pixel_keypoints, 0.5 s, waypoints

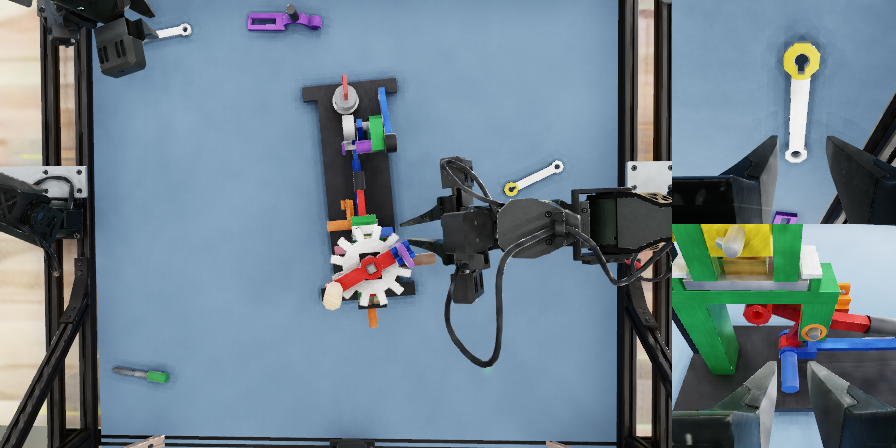R 105 11 603, -84 7 54, -10 -99 -3, 18. L -285 -307 657, 29 -8 95, -18 -98 -3, 29. Camera 697, -3 2 -100

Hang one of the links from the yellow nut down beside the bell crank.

R662503500575529500572494500 L269165549326192541332232541
